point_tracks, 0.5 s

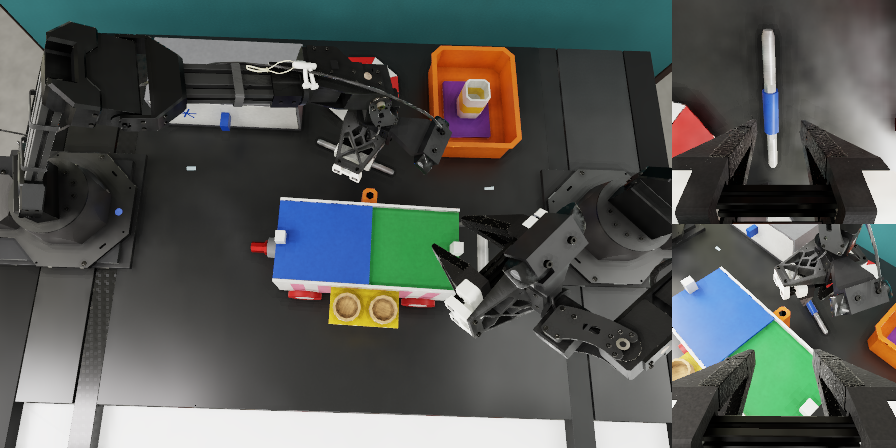R 142 16 558, -57 -48 66, 74 -65 16, 47. L 43 -123 799, -4 26 96, -43 87 -25, 33. Camera 791, 1 -26 -97
0: (541.5, 296.1, 0.478)
1: (435.4, 255.7, 0.553)
2: (474.3, 219.1, 0.563)
10: (368.4, 118.8, 0.683)
11: (354.4, 165.4, 0.792)
12: (367.2, 139.7, 0.806)

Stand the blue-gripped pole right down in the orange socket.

0: (541.9, 292.5, 0.476)
1: (435.7, 252.3, 0.551)
2: (474.4, 215.9, 0.561)
10: (369.1, 112.5, 0.673)
11: (357.2, 160.1, 0.783)
12: (369.9, 133.9, 0.795)
